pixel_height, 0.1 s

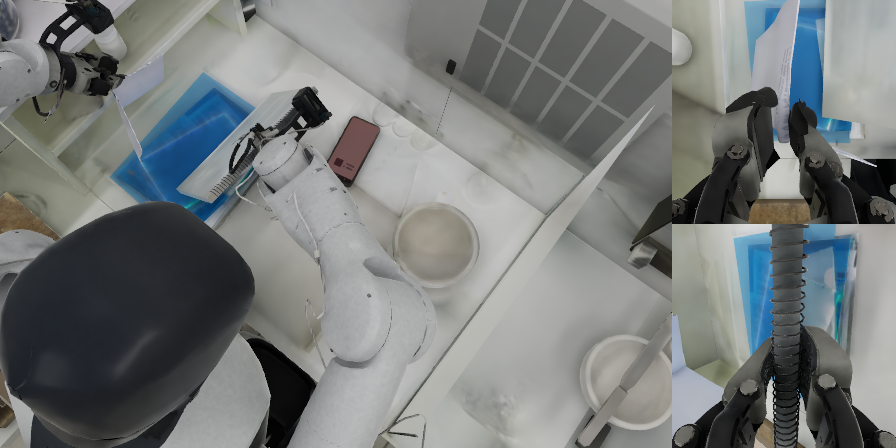R -137 1007 515, -26 73 63, 59 64 -49, 15. L -383 861 558, 36 81 46, 78 0 -62, 8. Camera 1200, 0 95 32, 100 0 0

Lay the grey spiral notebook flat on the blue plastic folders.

R261135196503500503485 L115078339500500500492
